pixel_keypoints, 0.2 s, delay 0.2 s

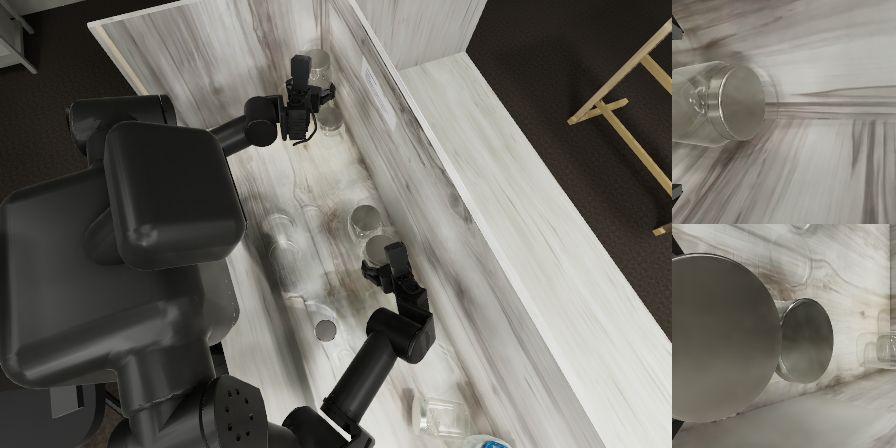R 123 94 946, -27 -43 86, 93 -33 13, 87. L -65 -414 977, 16 -73 66, 98 16 -6, 97. Camera 1009, 0 -36 -93

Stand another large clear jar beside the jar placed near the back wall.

R561586500533555503554544497 L468301497497275497454268496
